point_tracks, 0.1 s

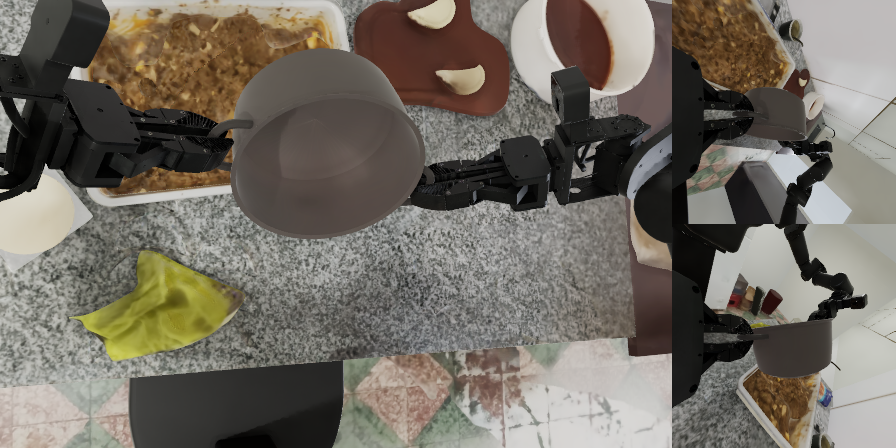R 106 -43 682, -98 16 15, -1 -71 71, 10. L -127 -86 562, 66 -5 75, 52 75 -40, 10. Camera 852, 31 -10 -95
0: (514.3, 174.2, 0.665)
1: (420.0, 198.2, 0.672)
2: (417.3, 182.7, 0.693)
10: (104.0, 134.5, 0.471)
11: (221.7, 152.7, 0.556)
12: (209.7, 133.5, 0.568)

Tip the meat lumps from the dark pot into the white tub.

0: (528.3, 202.6, 0.671)
1: (436.1, 229.3, 0.676)
2: (433.1, 220.3, 0.693)
10: (130.0, 162.7, 0.480)
11: (240.3, 183.4, 0.565)
12: (231.8, 172.3, 0.575)
